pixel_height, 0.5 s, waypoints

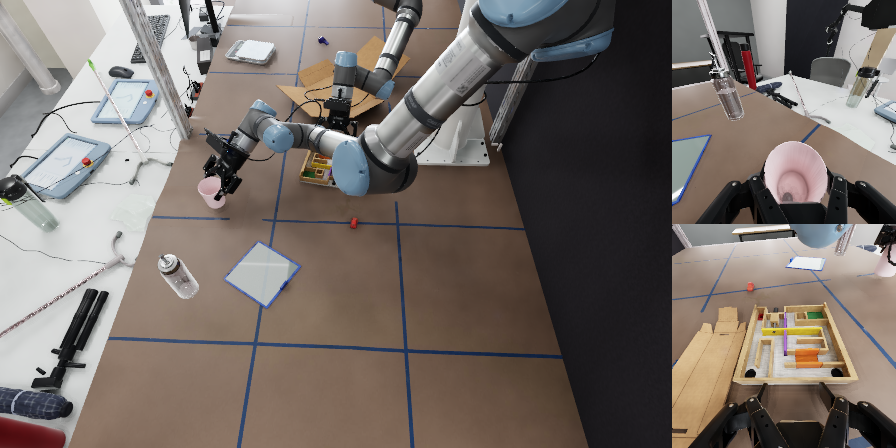R -8 1007 1050, -13 81 -58, -98 0 22, 79. L -404 938 778, -60 58 -56, -68 0 73, 75. Camera 1020, 0 82 57, 100 1 0

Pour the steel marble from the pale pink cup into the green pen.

R335147013500500500501 L205183125500500500460
